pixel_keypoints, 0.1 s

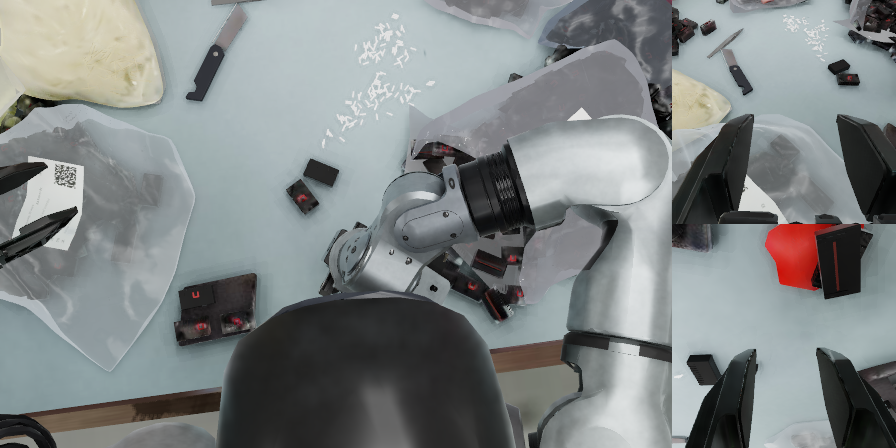R 11 38 638, -14 3 99, -50 86 -10, 33. L -266 -29 550, 74 -47 48, 60 79 -16, 48. Camera 698, 0 -16 -99

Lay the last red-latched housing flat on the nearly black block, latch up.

R504500507508475507472535506 L109549500237500500198410501
